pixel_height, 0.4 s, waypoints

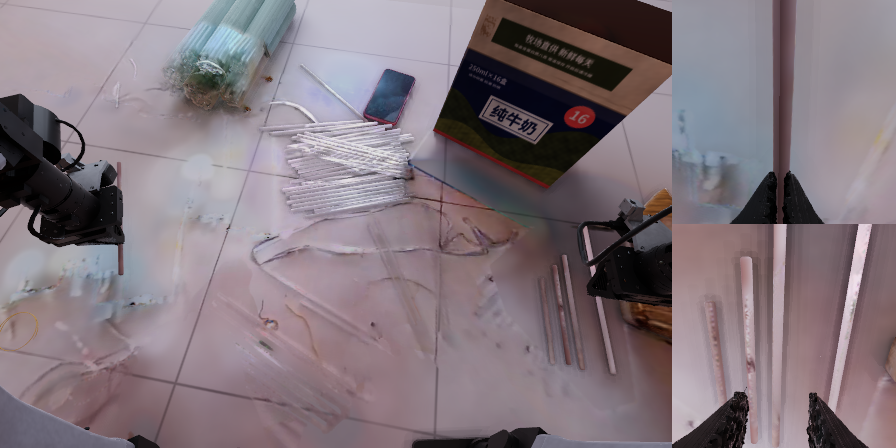R 425 494 125, 0 100 0, 99 0 -14, 32. L -351 507 212, 2 100 -2, 96 -2 28, 6. Camera 570, 2 90 43, 100 -2 0

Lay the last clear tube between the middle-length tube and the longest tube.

R539267135504501547501 L188241126509524448495
